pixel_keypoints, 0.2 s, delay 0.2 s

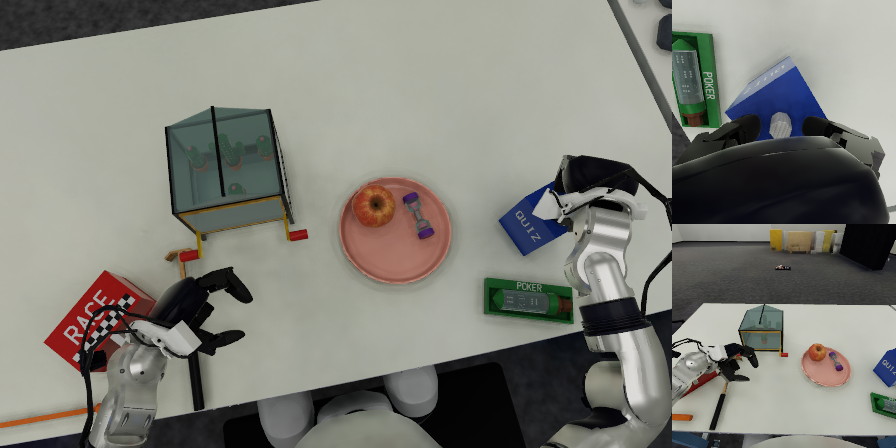R 347 -34 660, 0 28 96, 6 -96 28, 37, tips -20 60 131, -21 104 125, -47 35 52. L -136 131 619, 81 28 51, 15 -95 29, 38, tips 21 60 133, 18 102 131, 49 36 55. Camera 755, 0 -30 -95

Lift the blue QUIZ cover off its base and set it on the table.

R772419500726477508724458492t501512497i503492498 L321612501411603502402670499t500500500i500499500m500500500
